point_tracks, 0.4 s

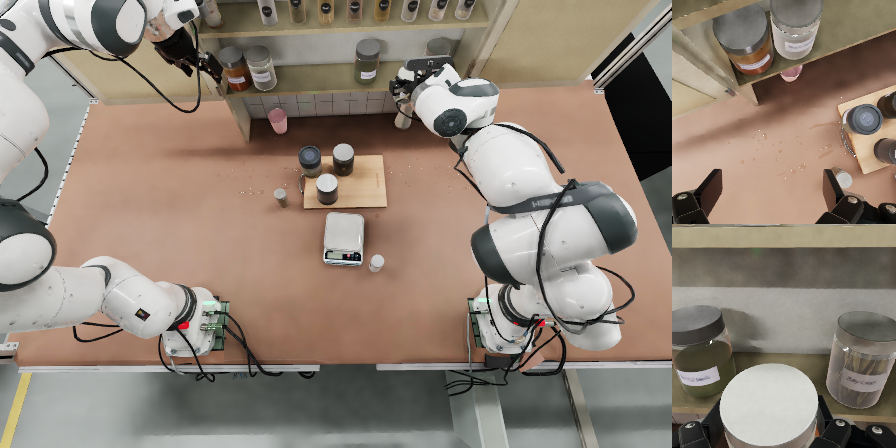R 230 -462 911, -9 -68 73, 99 -10 3, 72. L -351 -394 771, 9 12 99, 94 31 -13, 84. Camera 1048, -1 -36 -93
0: (419.8, 91.4, 0.824)
1: (394.2, 79.8, 0.910)
2: (422.6, 77.2, 0.912)
10: (176.9, 44.6, 0.653)
11: (222.9, 82.4, 0.765)
12: (188.5, 72.9, 0.778)

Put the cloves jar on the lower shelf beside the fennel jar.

0: (420.5, 88.7, 0.819)
1: (398.3, 76.9, 0.906)
2: (419.5, 75.1, 0.908)
